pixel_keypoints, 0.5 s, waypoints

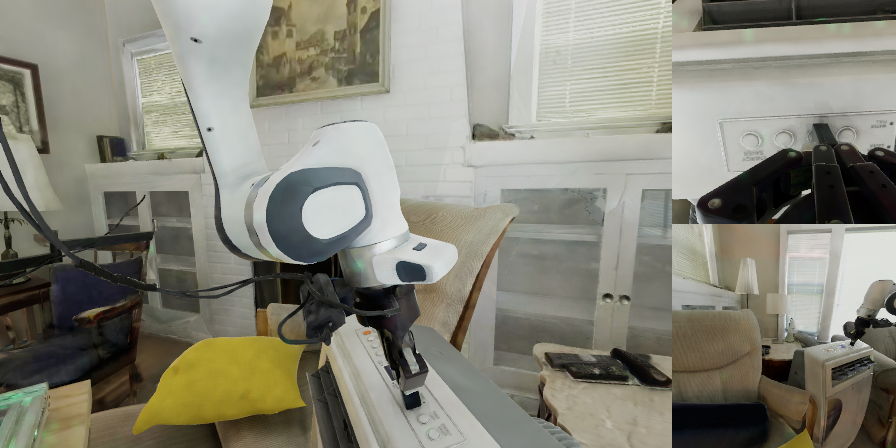R 96 222 448, 25 95 17, -14 -14 98, 0. Camera 532, -1 -99 -14

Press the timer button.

R557632427583777429576761432
